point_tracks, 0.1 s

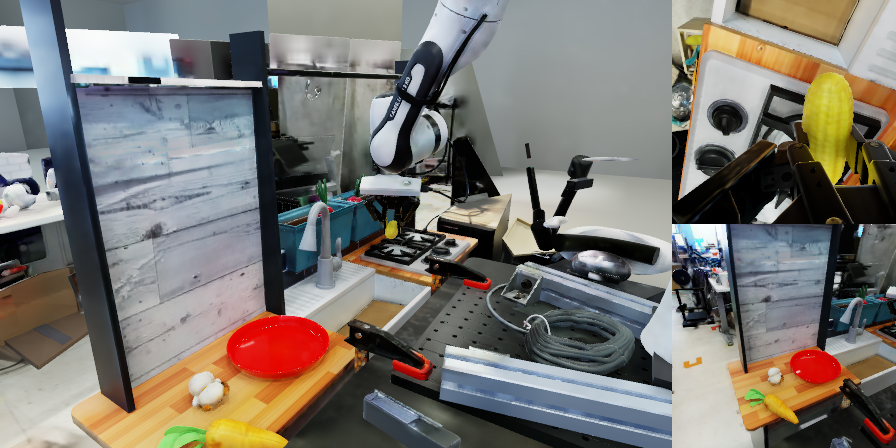R 145 13 1075, 9 86 51, -97 -4 23, 29. Camera 440, 0 -96 -29
0: (391.5, 187.1, 1.014)
1: (402.0, 229.5, 1.069)
2: (382.8, 228.7, 1.080)

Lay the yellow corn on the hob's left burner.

0: (394.1, 189.7, 1.055)
1: (397.6, 230.0, 1.115)
2: (390.1, 229.6, 1.120)
